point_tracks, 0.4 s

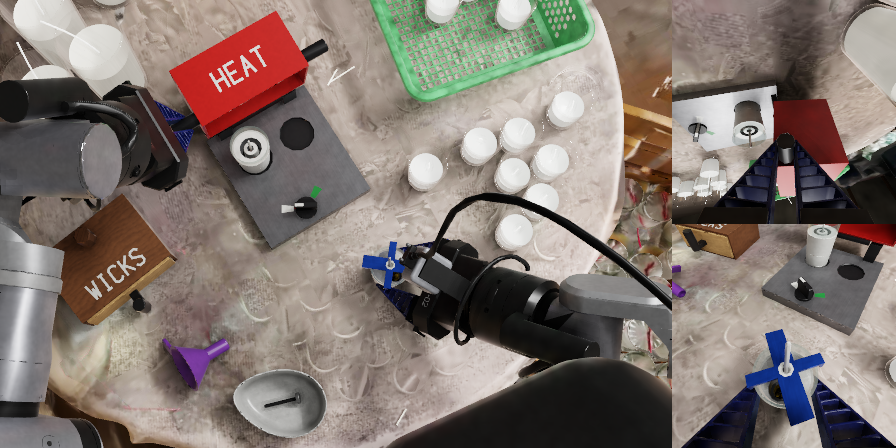R 70 59 1014, -72 -21 66, 42 -89 18, 47. L -186 -117 950, 22 -20 96, -51 -86 -6, 17. Camera 1044, 0 -20 -98
0: (467.9, 294.8, 0.935)
1: (379.8, 293.1, 1.008)
2: (401.0, 246.4, 1.020)
10: (136.1, 136.1, 0.835)
11: (173.9, 113.7, 0.949)
12: (189.9, 140.0, 0.951)

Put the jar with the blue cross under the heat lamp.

0: (461.0, 265.0, 0.903)
1: (377.3, 251.8, 0.980)
2: (384.0, 235.9, 0.984)
10: (136.2, 136.4, 0.835)
11: (177.7, 119.9, 0.949)
12: (186.3, 134.2, 0.950)
